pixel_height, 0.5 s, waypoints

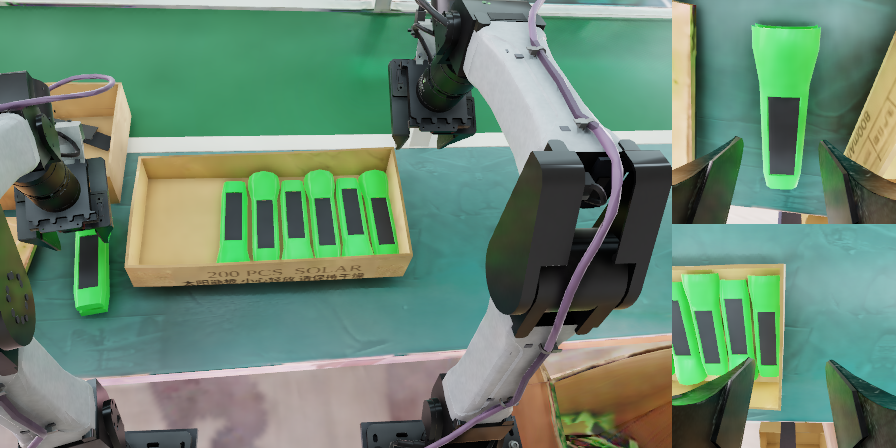R 169 530 520, -4 89 45, 100 0 9, 57. L -305 649 402, -8 95 30, 97 0 25, 60. Camera 718, 8 82 57, 100 -9 0

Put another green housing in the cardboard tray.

R419139188500500500501 L088248034501500500501
